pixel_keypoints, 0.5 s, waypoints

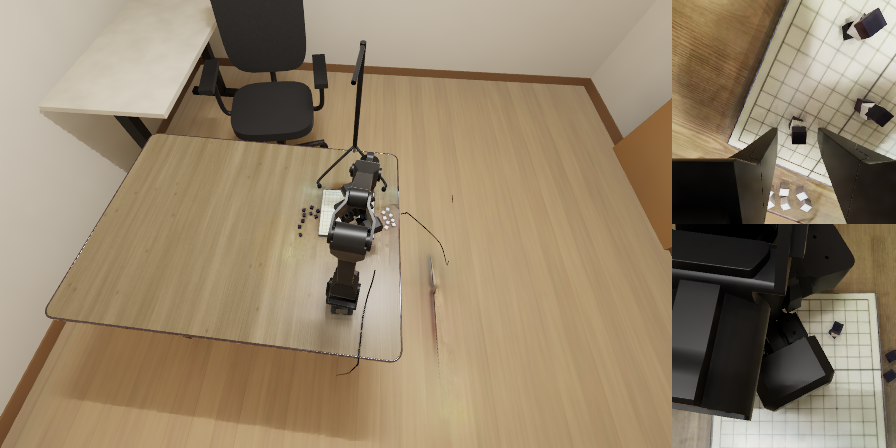R 78 -17 938, 0 48 88, -39 -81 44, 31. Camera 865, 0 -48 -88

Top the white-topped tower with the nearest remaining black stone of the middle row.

R527457483527496487521481483
